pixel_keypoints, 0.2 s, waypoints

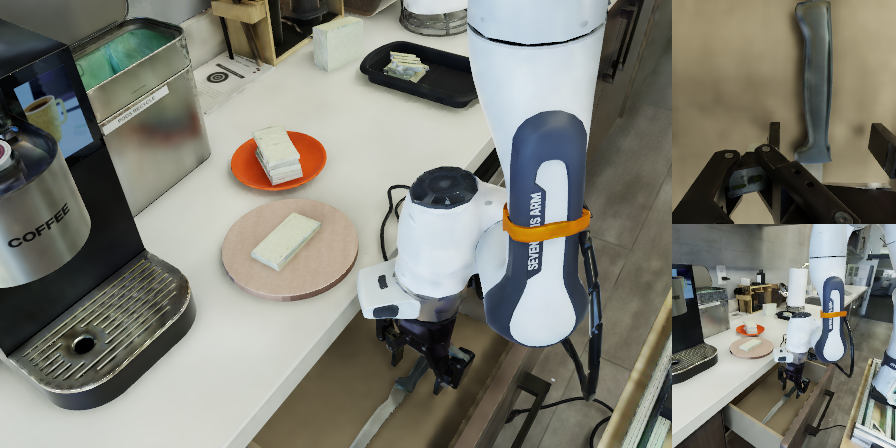R 117 212 860, 1 73 69, 77 44 -47, 68. Camera 790, -5 -73 -68

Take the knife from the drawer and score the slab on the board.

R586644508558696508606744509
